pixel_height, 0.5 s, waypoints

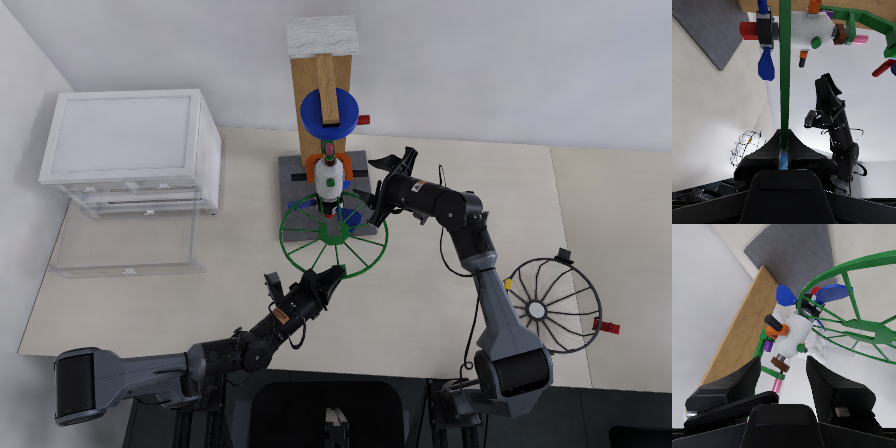R 78 745 398, -61 57 54, -47 29 -83, 59. L 16 802 217, 70 18 69, -1 -96 27, 5. Camera 1088, 2 93 37, 100 -2 0

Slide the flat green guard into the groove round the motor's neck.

R368179347501500500501 L336269281500501500495
